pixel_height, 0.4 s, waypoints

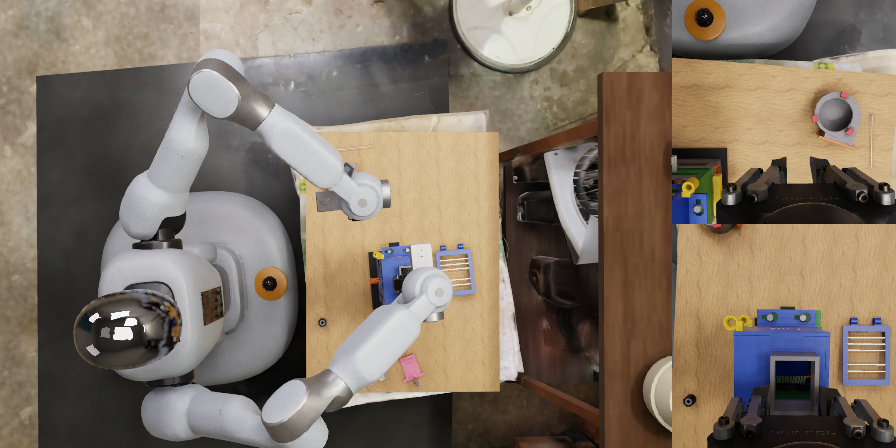R 213 1700 -117, 0 100 0, 100 0 8, 44. L 83 1740 68, -1 100 0, -9 -1 100, 23. Camera 1992, 2 100 1, 100 -2 0

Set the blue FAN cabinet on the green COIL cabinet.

R413280292500500499456 L353202252499500501501
